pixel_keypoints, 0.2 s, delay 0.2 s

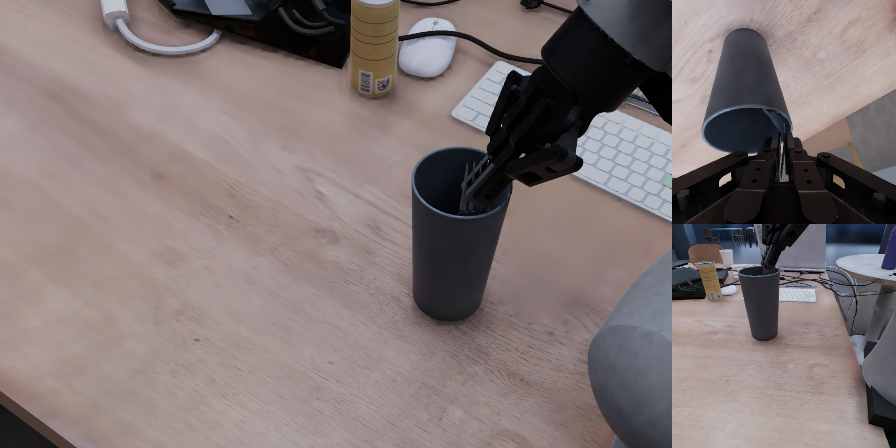R 123 -35 860, -58 70 42, 16 61 -78, 5. Camera 802, 0 -67 -74

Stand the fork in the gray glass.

R748272500639404517660471482
